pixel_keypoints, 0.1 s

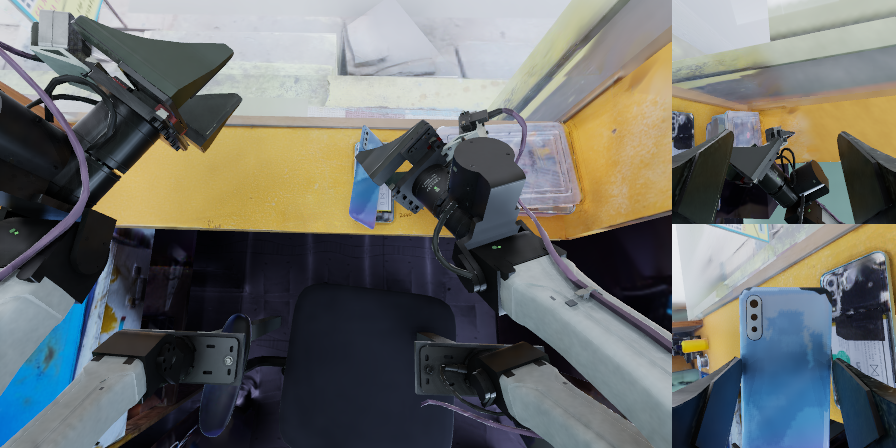R 68 -92 511, -43 -64 64, 61 32 72, 73. L -124 -158 348, 58 -78 22, 21 -12 -97, 86. Camera 578, -2 -22 -97

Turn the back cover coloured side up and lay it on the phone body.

R576474500532400563556417482 L300393479367214470382304487
